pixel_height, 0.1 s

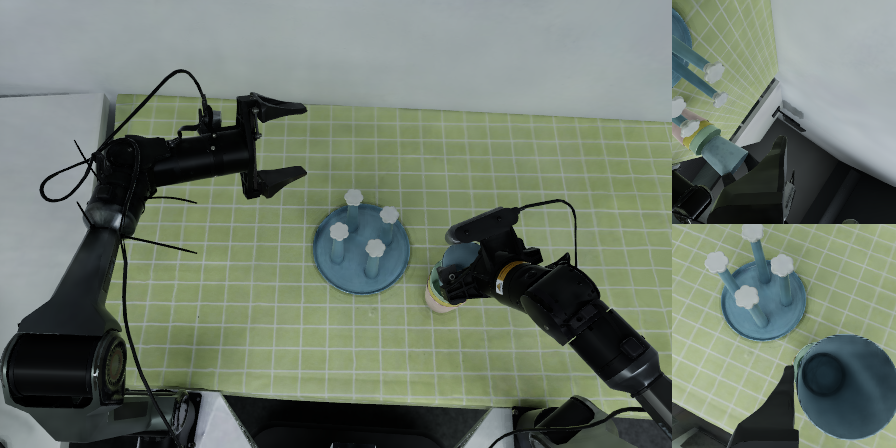R 198 730 238, -19 87 45, 92 0 39, 75. L -54 639 391, 89 28 36, 3 -83 56, 90. Camera 945, 0 92 38, 100 0 0

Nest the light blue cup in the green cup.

R462269181499500500488 L295140306500500500501
